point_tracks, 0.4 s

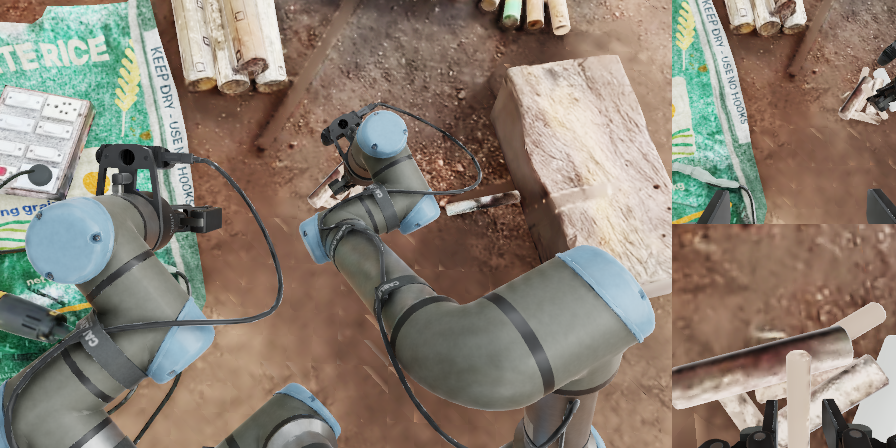R 36 -89 1258, -13 15 98, 81 -56 19, 32. L -221 -17 853, 8 -12 99, 100 4 -7, 87. Camera 1212, -2 -35 -94
0: (363.3, 166.5, 1.140)
1: (343.2, 187.7, 1.253)
2: (363.6, 173.9, 1.263)
10: (144.9, 222.0, 0.735)
11: (215.8, 213.2, 0.850)
12: (140.6, 210.0, 0.857)

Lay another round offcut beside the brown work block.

0: (362.5, 168.3, 1.149)
1: (348.8, 185.1, 1.265)
2: (356.7, 179.7, 1.269)
